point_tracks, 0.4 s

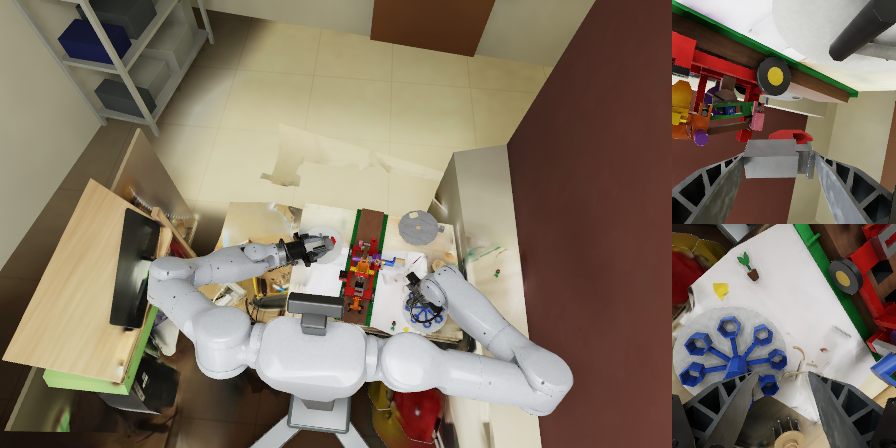R 259 233 1278, -12 27 96, -60 -79 15, 38. L -37 68 1370, 92 -17 36, -37 -70 61, 52. Camera 1355, 2 -48 -88
0: (427.6, 291.2, 1.164)
1: (420.6, 302.3, 1.274)
2: (409.4, 287.9, 1.283)
10: (292.8, 250.0, 1.327)
11: (321.9, 236.0, 1.392)
12: (329.1, 250.9, 1.348)

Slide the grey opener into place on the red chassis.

0: (427.1, 288.4, 1.155)
1: (416.8, 298.9, 1.266)
2: (406.6, 283.7, 1.272)
10: (294.1, 251.8, 1.320)
11: (325.0, 240.8, 1.372)
12: (328.4, 246.7, 1.352)
